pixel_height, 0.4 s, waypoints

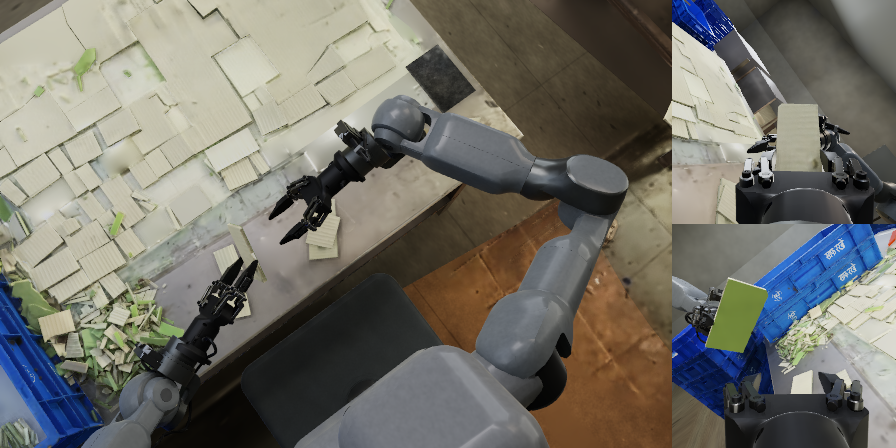R -113 1226 234, -74 32 -59, -35 56 75, 76. L -160 1150 156, 51 7 85, 51 -82 -25, 58. Camera 1400, 0 98 19, 100 0 0

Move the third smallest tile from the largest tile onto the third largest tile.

R285228114544469488503 L247268233487501520489
